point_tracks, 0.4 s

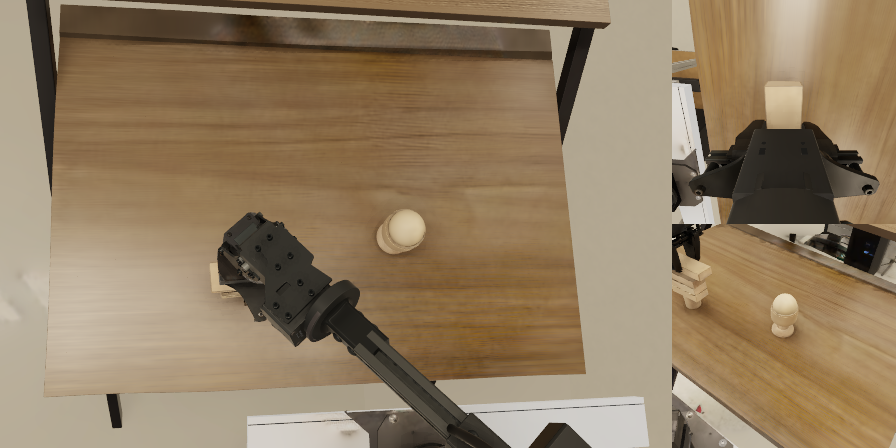R -83 50 677, -19 19 96, -11 -98 17, 30. Camera 777, 19 -19 -96
0: (263.4, 255.7, 0.562)
1: (256.0, 297.7, 0.673)
2: (251.7, 248.9, 0.682)

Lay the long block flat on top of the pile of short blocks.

0: (261.0, 258.4, 0.562)
1: (253.8, 295.3, 0.674)
2: (250.0, 256.6, 0.681)
